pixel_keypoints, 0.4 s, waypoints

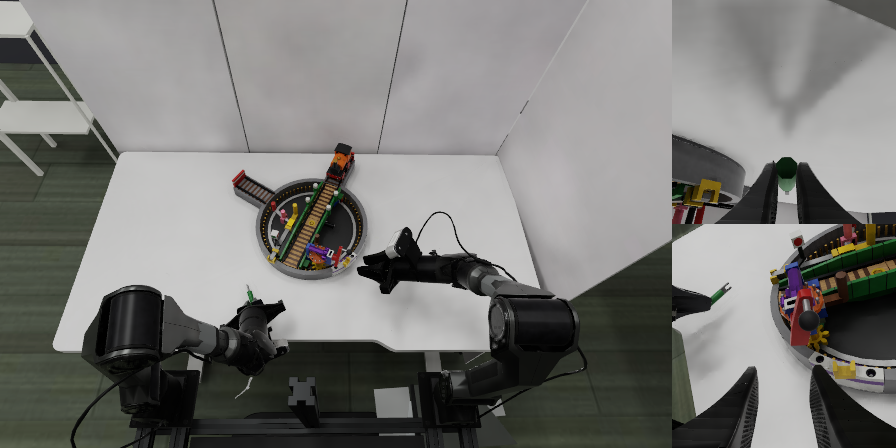R 69 94 876, -86 2 51, 41 -57 71, 28. L -196 192 915, -22 -20 95, -92 37 -13, 10. Camera 939, 3 -51 -86

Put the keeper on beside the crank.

R581565500525574497535551503 L424636464426608475431598469
